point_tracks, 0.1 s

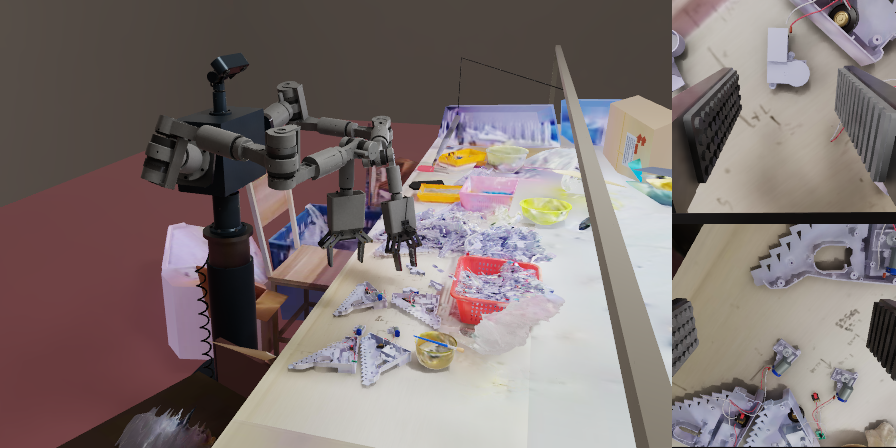R 26 105 1718, -1 94 34, 94 -12 33, 78. L 208 120 1871, 15 98 12, -83 19 -53, 47. Camera 848, 0 -94 -34
0: (346.0, 221.3, 1.677)
1: (328.5, 265.2, 1.702)
2: (362.1, 260.2, 1.735)
10: (400.5, 224.9, 1.856)
11: (397.2, 267.1, 1.853)
12: (414.7, 262.0, 1.889)

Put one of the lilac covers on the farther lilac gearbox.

done
